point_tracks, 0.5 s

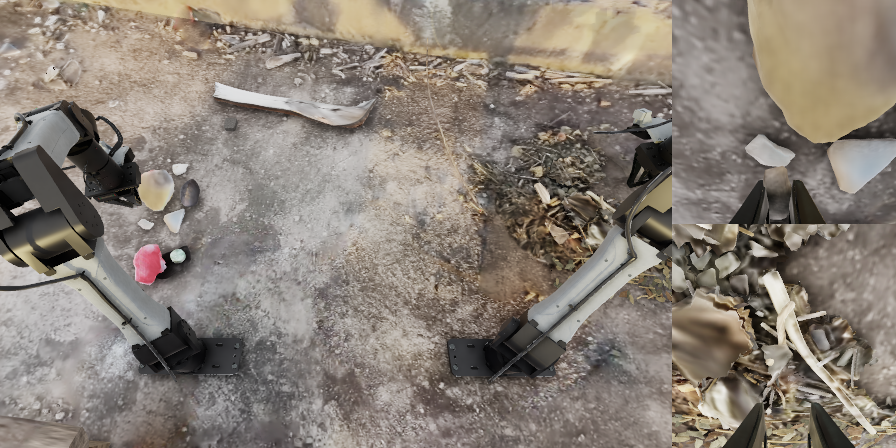R 628 -90 695, 5 45 89, 99 -15 2, 22. L -469 -52 777, 2 49 87, 96 -26 13, 13. Camera 733, -2 -46 -89
0: (691.1, 141.7, 0.588)
1: (629.2, 181.9, 0.694)
2: (648.9, 179.0, 0.695)
10: (101.1, 168.8, 0.672)
11: (141.1, 199.6, 0.779)
12: (126.4, 203.3, 0.775)

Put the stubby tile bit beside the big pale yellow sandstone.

0: (690.9, 141.7, 0.588)
1: (629.2, 182.0, 0.695)
2: (648.8, 179.1, 0.696)
10: (81.8, 175.8, 0.695)
11: (122.3, 203.9, 0.803)
12: (111.0, 207.2, 0.799)
